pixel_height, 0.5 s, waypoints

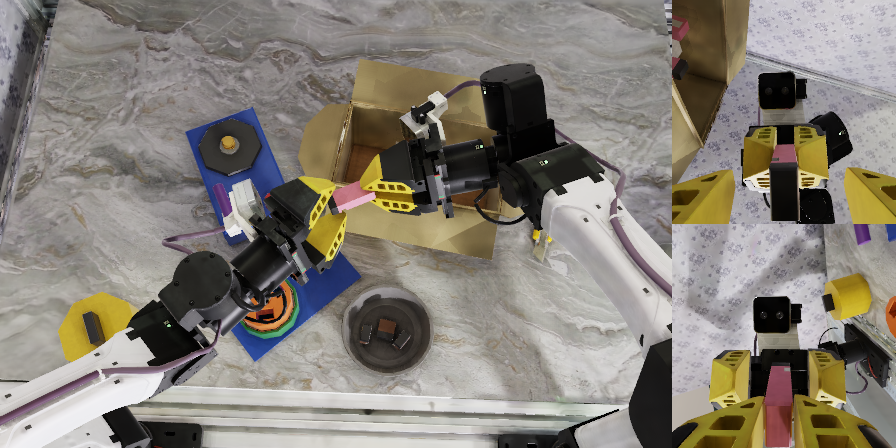R 25 674 296, -97 19 -12, 21 95 -23, 13. L -22 676 275, 71 1 70, -21 -95 22, 54. Camera 935, -2 94 35, 100 2 0

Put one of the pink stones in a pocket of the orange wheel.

R371187262500500500487 L332205257499500501446
